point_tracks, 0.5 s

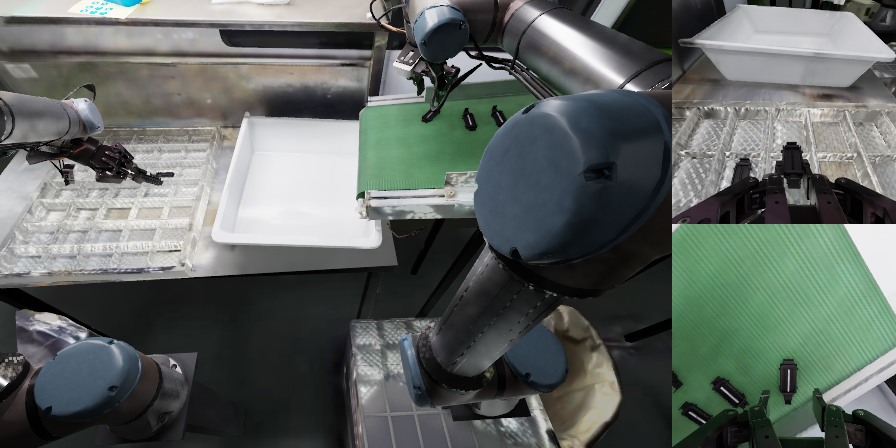R 230 -319 773, 31 34 89, -73 -51 45, 48. L -551 -134 891, 66 41 63, 6 81 -58, 22. Camera 749, 3 -58 -81
0: (427.5, 52.3, 0.666)
1: (442.7, 97.3, 0.757)
2: (418.5, 88.5, 0.788)
10: (90.4, 152.9, 0.815)
11: (137.2, 181.9, 0.879)
12: (141.7, 170.9, 0.904)

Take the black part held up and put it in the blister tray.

0: (428.0, 53.6, 0.670)
1: (443.2, 98.3, 0.760)
2: (419.1, 89.3, 0.791)
10: (90.7, 154.0, 0.819)
11: (138.5, 179.9, 0.889)
12: (140.7, 174.8, 0.901)
